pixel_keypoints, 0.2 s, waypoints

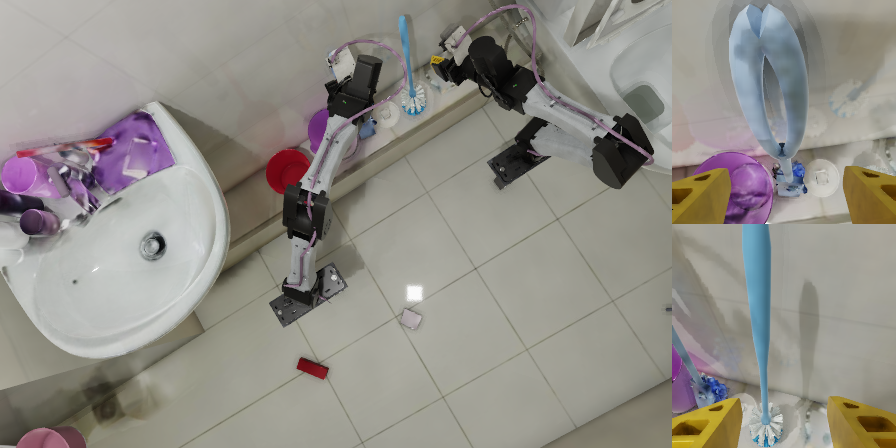R 258 -415 1259, -55 -54 64, 68 -73 -4, 44. L 26 -368 1320, -17 -55 82, 90 -42 -10, 57. Camera 1665, -16 -9 -98

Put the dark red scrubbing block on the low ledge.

R642270500596261500616227500 L516328480521290481492316484
